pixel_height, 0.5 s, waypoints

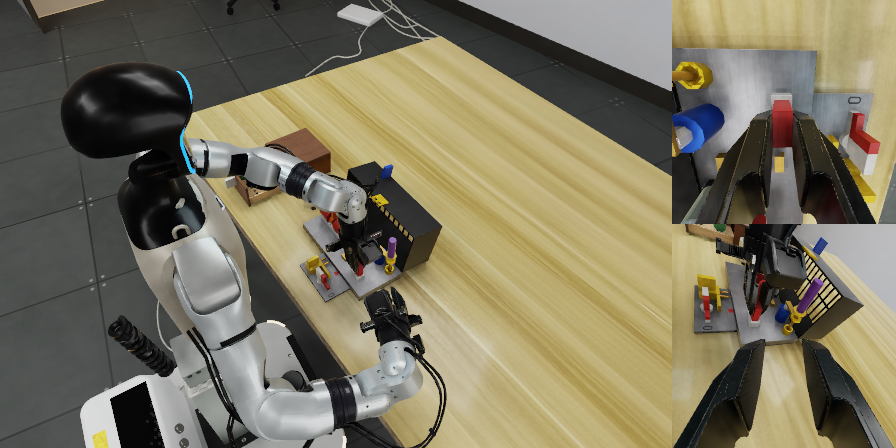R 88 670 406, -5 32 95, 90 -41 18, 27. L 48 745 517, 13 97 -21, -84 0 -54, 11. Camera 790, 0 76 65, 100 0 0

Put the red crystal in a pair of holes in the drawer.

R385295120500500500501 L357259073500501501489
